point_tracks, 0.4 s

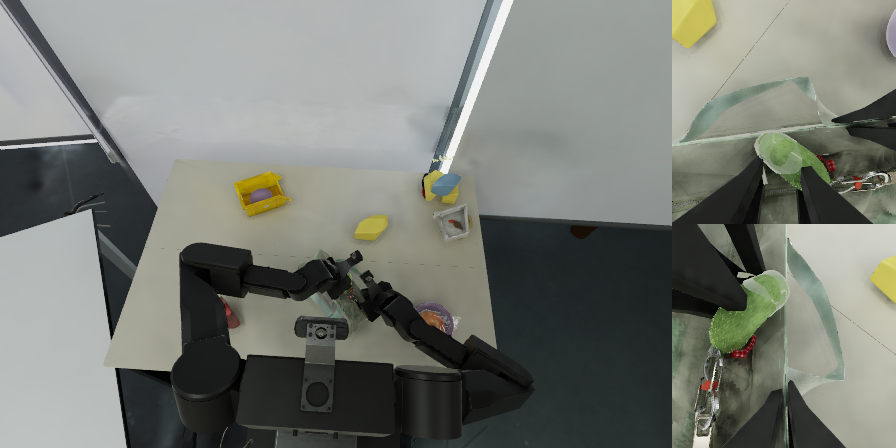R 79 202 1155, -47 -13 87, 76 -55 33, 3. L 25 164 1147, 42 20 89, 52 74 -42, 20. Camera 1243, 1 -50 -86
0: (387.0, 305.8, 1.051)
1: (360.2, 295.6, 1.151)
2: (366.1, 290.7, 1.159)
10: (326.5, 277.0, 1.040)
11: (348.3, 286.1, 1.138)
12: (341.0, 275.0, 1.155)

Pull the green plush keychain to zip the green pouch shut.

0: (386.9, 305.8, 1.052)
1: (357.8, 297.6, 1.150)
2: (368.4, 288.9, 1.164)
10: (327.3, 279.3, 1.038)
11: (351.9, 293.0, 1.129)
12: (339.5, 273.4, 1.158)
